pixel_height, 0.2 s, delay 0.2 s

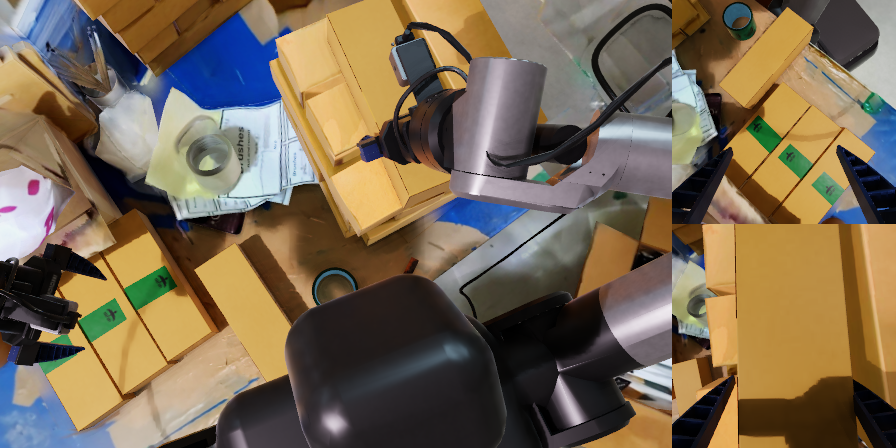R 96 734 285, -17 90 41, 93 1 37, 102. L -372 848 42, 46 88 -11, -23 0 -97, 101. Camera 1145, 0 98 20, 100 0 0

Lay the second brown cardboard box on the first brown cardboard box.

R405129408501502499470 L085312296500500500501
